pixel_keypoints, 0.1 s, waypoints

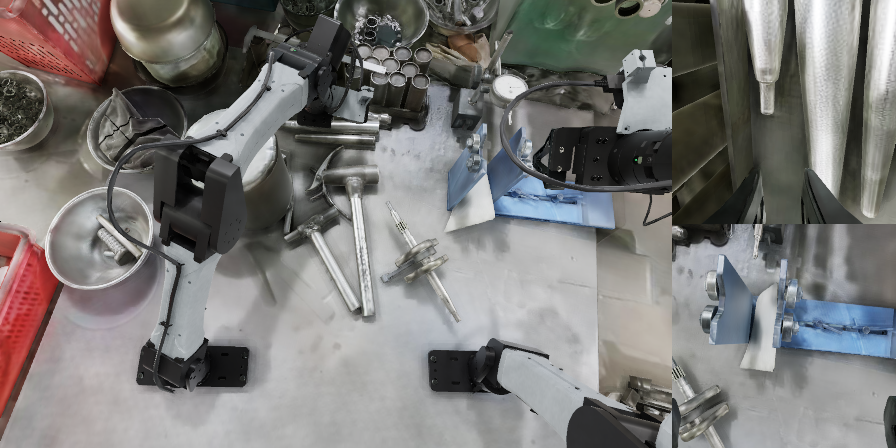R 309 -81 465, 0 -18 98, 100 1 1, 98. L -31 -243 770, 6 -10 99, -13 99 11, 21. Camera 730, -1 -30 -95

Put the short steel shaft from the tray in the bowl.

R824405499695404500787406499 L485306519489339516492315516
